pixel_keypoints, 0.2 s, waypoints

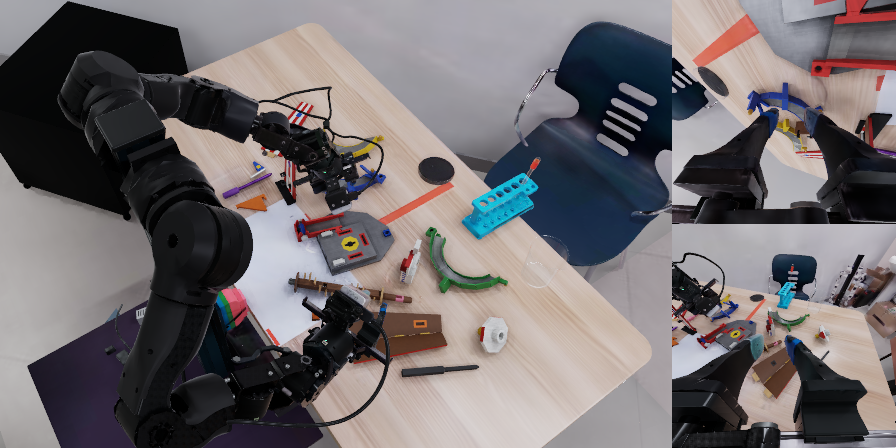R 64 124 998, 59 -47 66, 79 51 -35, 27. L 15 -83 1318, 31 30 90, -92 34 20, 31. Camera 1094, 1 -57 -82

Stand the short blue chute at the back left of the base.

R495680499527602500552627498 L490411499499449498518437499
